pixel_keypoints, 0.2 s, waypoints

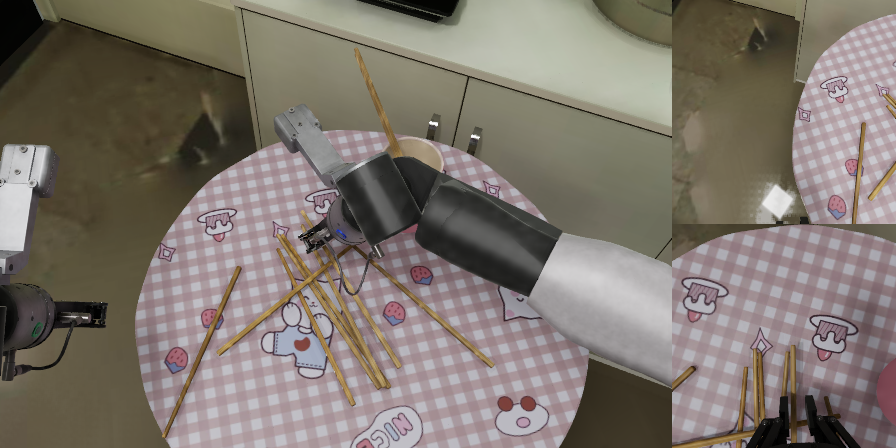R -15 16 909, -21 18 96, 86 -42 27, 15. L -277 98 754, 2 12 99, 100 3 -2, 15. Camera 823, 0 -53 -85

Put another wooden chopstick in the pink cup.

R508500507478533507498518505 L201634500264633500237631500
